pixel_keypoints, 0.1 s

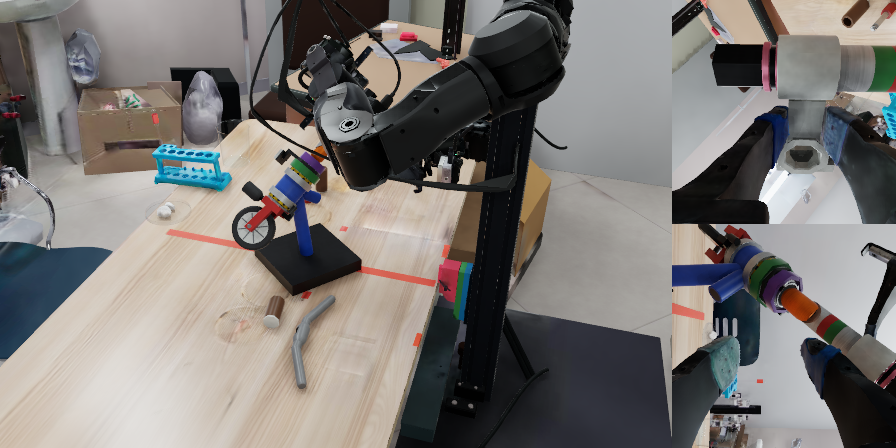R 71 -110 1224, -94 21 -26, -2 -81 -59, 38. L 7 -208 1193, 9 8 99, -65 76 0, 20. Camera 776, 0 -84 -55

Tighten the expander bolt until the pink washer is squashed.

R603387500541429501541382499 L495292500499329500507315500
